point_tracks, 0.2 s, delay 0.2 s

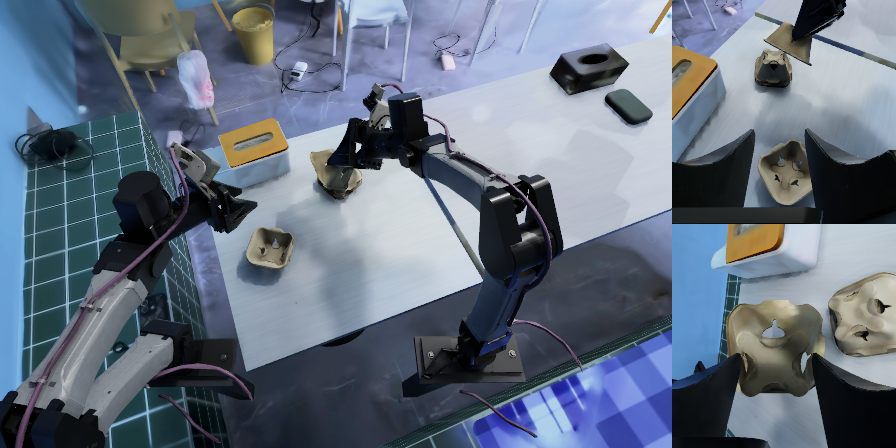R 12 -147 868, -78 -13 61, 62 -3 78, 66. L -183 -53 737, 69 -49 53, 72 56 -42, 47. Camera 858, 1 -49 -87
0: (385.4, 162.1, 0.795)
1: (329.4, 158.8, 0.835)
2: (351.9, 162.6, 0.902)
10: (189.1, 227.3, 0.674)
11: (254.3, 206.3, 0.723)
12: (233.6, 188.4, 0.751)

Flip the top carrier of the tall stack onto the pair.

0: (392.5, 179.5, 0.784)
1: (337.0, 163.6, 0.809)
2: (349.1, 176.0, 0.871)
10: (221.8, 235.5, 0.722)
11: (284.7, 219.9, 0.737)
12: (269.9, 196.5, 0.767)
